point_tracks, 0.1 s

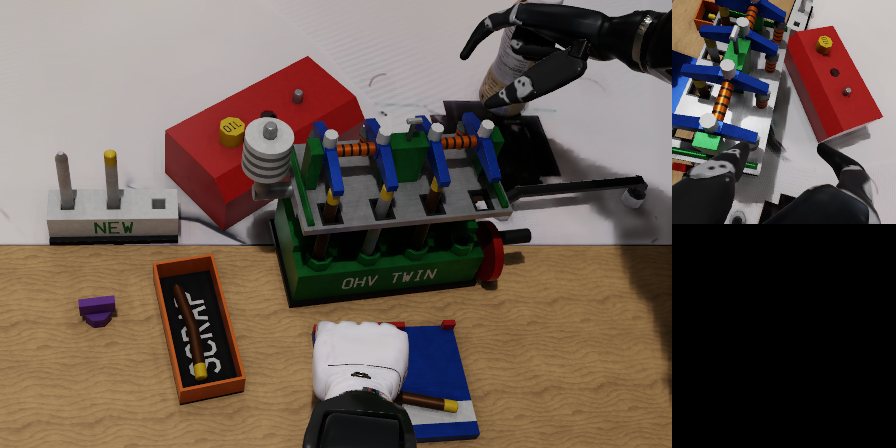R 143 -147 851, -75 50 43, -36 -86 37, 52, tips -1 82 174, -2 149 179, -14 100 120, -32 100 119, -50 103 119. L 46 157 809, 17 51 85, -3 -85 52, 29, tips -1 98 165, -5 144 174, 7 102 116, 26 106 115, 44 111 111. Camera 759, 16 -60 -78
0: (584.5, 3.7, 0.799)
1: (494.5, 105.9, 0.838)
2: (464.2, 48.8, 0.864)
3: (-0.001, 0.082, 0.174)
4: (-0.002, 0.149, 0.179)
5: (-0.014, 0.100, 0.120)
6: (-0.032, 0.100, 0.119)
7: (-0.050, 0.103, 0.119)
10: (366.2, 339.4, 0.707)
11: (382.6, 364.5, 0.821)
12: (385.8, 413.8, 0.796)
13: (-0.001, 0.098, 0.165)
14: (-0.005, 0.144, 0.174)
15: (0.007, 0.102, 0.116)
16: (0.026, 0.106, 0.115)
17: (0.044, 0.111, 0.111)

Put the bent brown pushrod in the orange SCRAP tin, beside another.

0: (584.5, 3.9, 0.799)
1: (495.9, 108.4, 0.837)
2: (463.2, 46.9, 0.865)
3: (-0.001, 0.083, 0.174)
4: (-0.002, 0.148, 0.179)
10: (363.6, 340.2, 0.717)
11: (380.4, 368.4, 0.830)
12: (383.7, 416.3, 0.803)
